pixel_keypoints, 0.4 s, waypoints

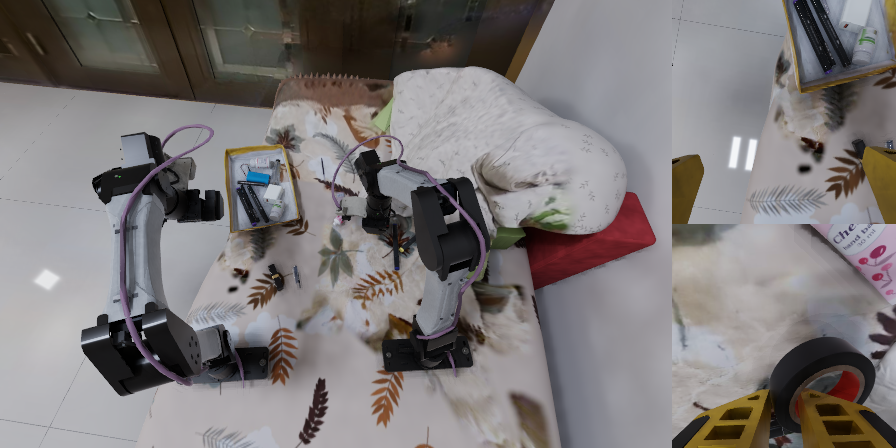R 105 3 971, 2 44 90, 16 -89 43, 16. L -311 -28 769, -2 11 99, 100 -7 3, 94. Camera 868, 0 -54 -84

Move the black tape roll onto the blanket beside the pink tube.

R541479518536508526539494519 L332466500384478500328483500
